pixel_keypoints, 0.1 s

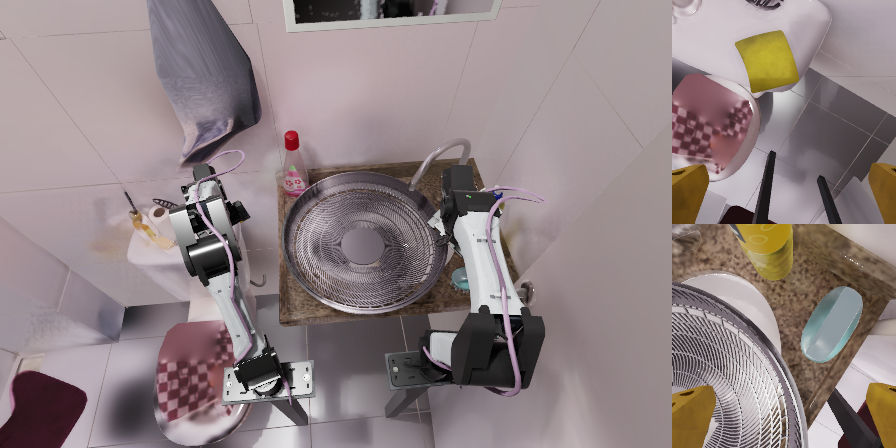R 287 39 858, 33 28 90, 61 67 -43, 90. L -327 12 1090, -11 37 92, 82 -50 29, 94. Camera 930, -1 -54 -84

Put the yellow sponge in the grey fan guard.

R622508516612506510641556509 L380481530403491528370522524
